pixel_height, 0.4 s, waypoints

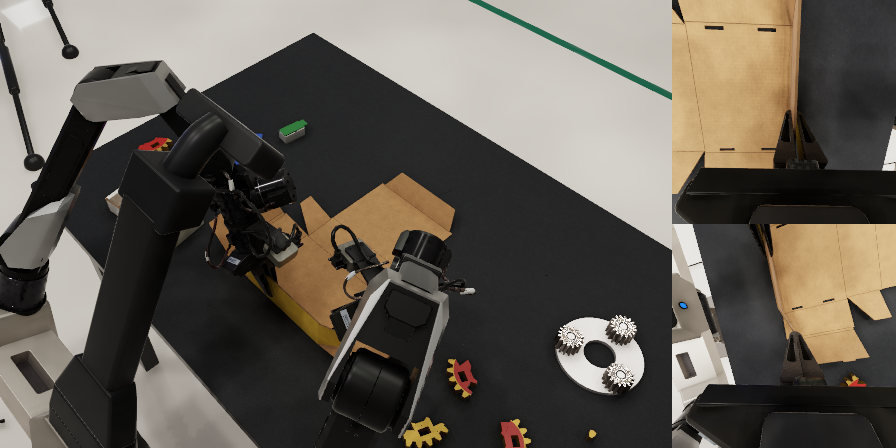R 23 848 537, -37 84 40, 85 14 51, 0. L -109 923 646, 31 87 -38, -73 -4 -69, 3. Camera 964, 0 76 65, 100 0 0

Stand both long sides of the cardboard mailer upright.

R351319115498500500500 L276285046501500497497
